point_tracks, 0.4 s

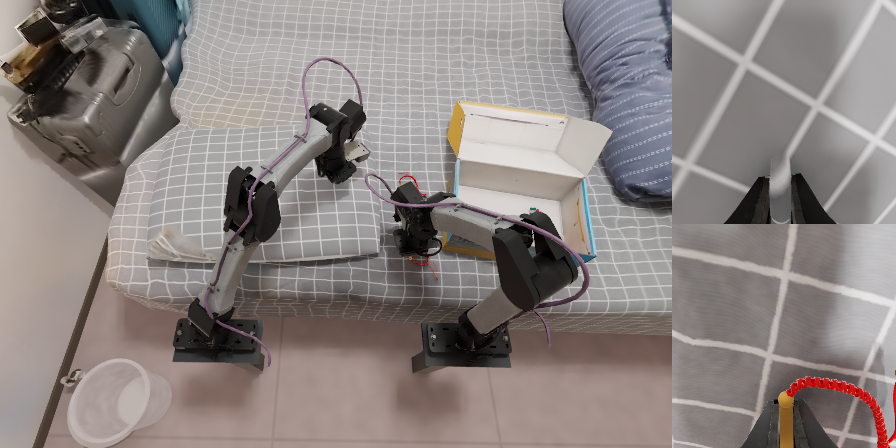R 200 72 964, -1 42 91, 98 -18 10, 6. L 2 -124 960, 7 37 93, 62 71 -33, 9. Camera 924, 2 -46 -89
0: (418.9, 233.0, 0.855)
1: (404.5, 251.2, 0.963)
2: (413.4, 249.4, 0.965)
10: (333.3, 154.3, 0.848)
11: (339.9, 182.2, 0.955)
12: (333.3, 175.1, 0.964)

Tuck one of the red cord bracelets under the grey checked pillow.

0: (428.0, 214.8, 0.789)
1: (411.8, 235.4, 0.897)
2: (419.3, 234.0, 0.900)
10: (319.3, 136.0, 0.771)
11: (331.8, 163.5, 0.881)
12: (326.8, 158.4, 0.888)
